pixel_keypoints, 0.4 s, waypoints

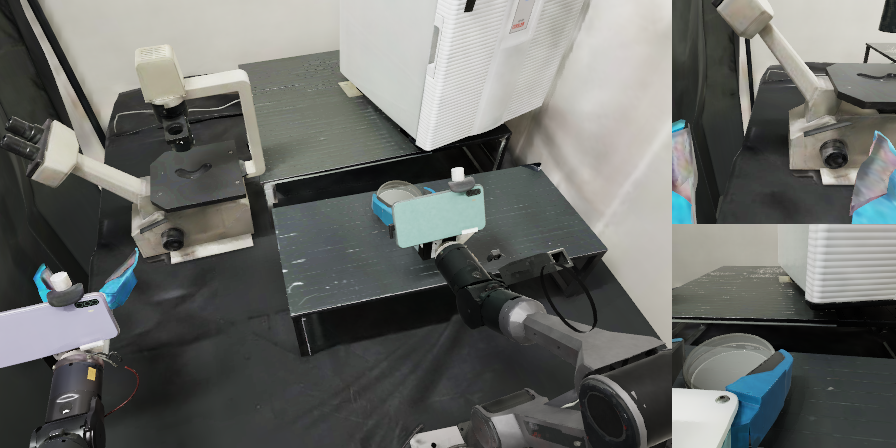R 128 -52 845, -24 -58 78, 97 -19 16, 91. L -404 59 719, -28 -66 70, 96 -22 17, 109. Camera 776, -1 -66 -75

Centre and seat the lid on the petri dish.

R589512500534465498596448501 L244635490292532489209561485
